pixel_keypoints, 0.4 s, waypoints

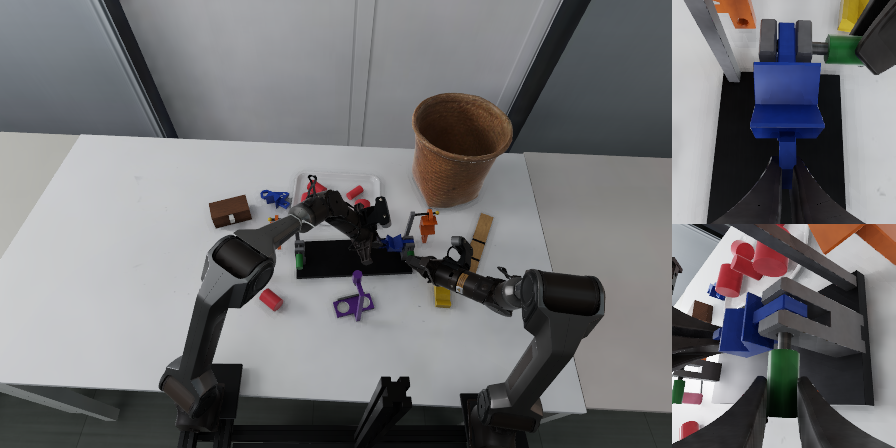R 196 94 980, -68 -27 68, 57 37 73, 18. L 106 50 1002, 58 41 70, 8 83 -55, 8. Camera 937, 2 -56 -83

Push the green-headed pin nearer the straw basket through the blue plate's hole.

R621583500576554503580559498 L515501500542534502541525498
